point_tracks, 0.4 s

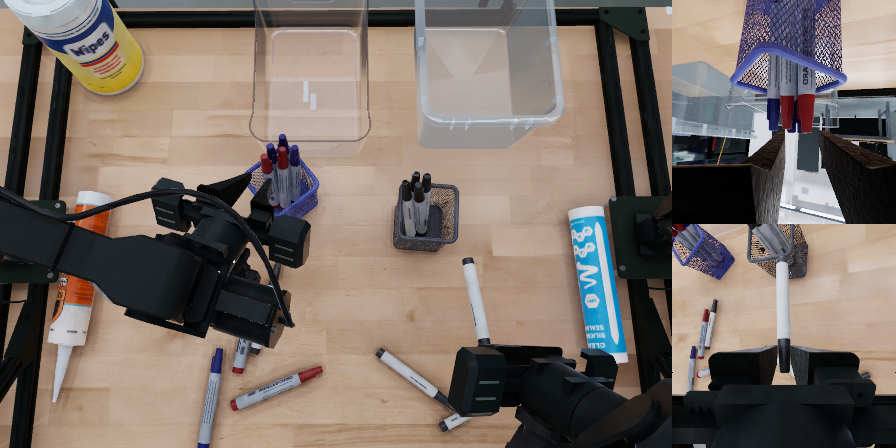R 174 142 590, -36 -17 92, 92 10 38, 13. L -98 -51 650, 31 -68 66, -95 -29 16, 23. Camera 773, 0 -22 -98
0: (573.8, 402.8, 0.480)
1: (479.0, 350.8, 0.584)
2: (502.8, 351.1, 0.596)
10: (210.5, 252.2, 0.570)
11: (240.5, 178.2, 0.653)
12: (272.7, 187.7, 0.647)

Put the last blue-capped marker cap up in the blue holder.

0: (562.3, 333.6, 0.417)
1: (461.0, 288.6, 0.521)
2: (469.5, 303.5, 0.528)
10: (201.0, 275.8, 0.558)
11: (228.9, 247.8, 0.677)
12: (263.7, 256.6, 0.668)
